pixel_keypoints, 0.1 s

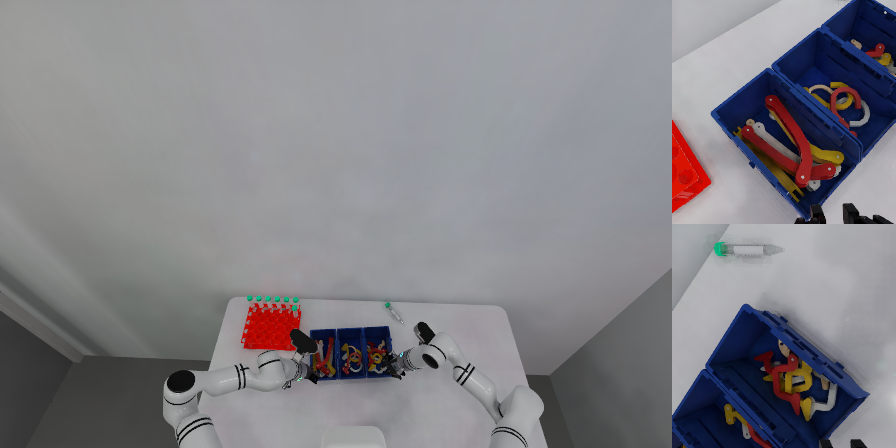R 170 484 1186, -28 49 83, 62 75 -23, 19. L -75 494 1176, 27 41 87, 77 45 -45, 20. Camera 1317, -2 -68 -73

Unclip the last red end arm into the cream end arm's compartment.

R570712487549712489558730487 L460724490476730493470720489
